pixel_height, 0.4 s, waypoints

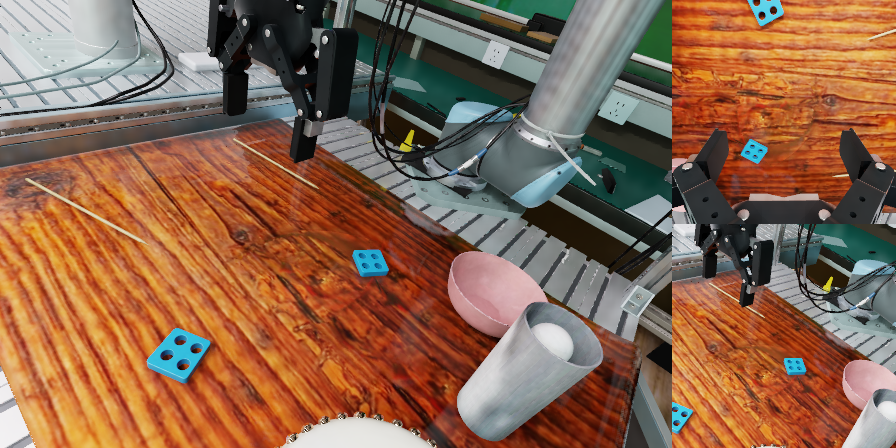R -32 152 310, 1 100 0, -74 0 67, 89. Camera 364, 13 60 79, 98 -21 0

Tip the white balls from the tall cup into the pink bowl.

R297153212515478503500
